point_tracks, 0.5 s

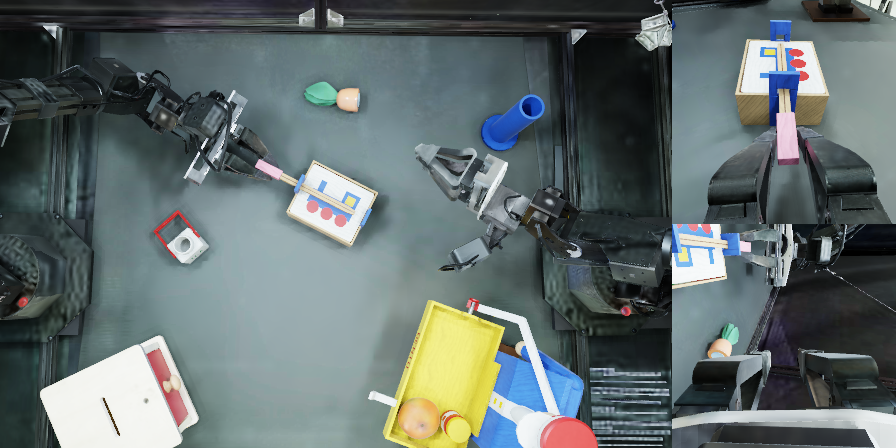R 120 -92 677, -84 -47 27, -18 -23 -96, 21. L -107 -86 795, 83 48 28, -44 87 -19, 14. Camera 835, 4 -11 -99
0: (506.5, 196.0, 0.645)
1: (424.2, 161.3, 0.697)
2: (424.0, 150.4, 0.657)
10: (200.6, 129.9, 0.762)
11: (263.7, 179.4, 0.791)
12: (273.7, 161.1, 0.798)

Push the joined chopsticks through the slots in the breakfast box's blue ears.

0: (507.0, 196.4, 0.647)
1: (425.3, 162.1, 0.701)
2: (424.7, 151.1, 0.661)
10: (204.8, 129.9, 0.763)
11: (269.6, 175.5, 0.794)
12: (275.5, 164.8, 0.798)
